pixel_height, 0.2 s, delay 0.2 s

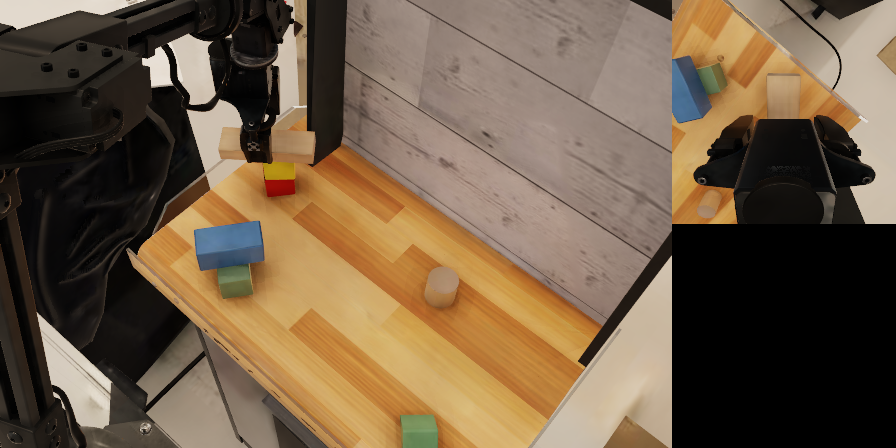R -67 506 444, -1 100 -1, 6 1 100, 51. Camera 597, 0 83 55, 100 0 0

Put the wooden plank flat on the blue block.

R266132083500500499501
